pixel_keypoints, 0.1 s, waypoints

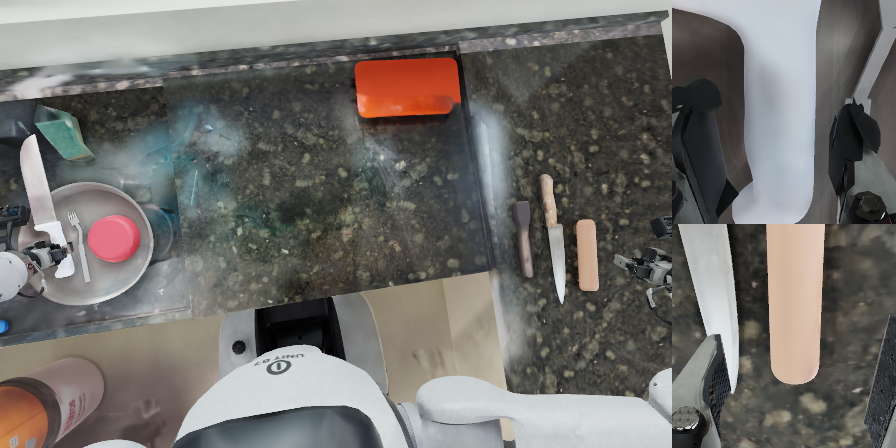R 667 78 887, -10 -26 96, 100 -2 10, 62. L -653 60 921, -11 -19 98, 97 -22 7, 42. Camera 972, 9 -6 -99

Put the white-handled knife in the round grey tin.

R841584499776552500809551499 L191559499240533500210541499
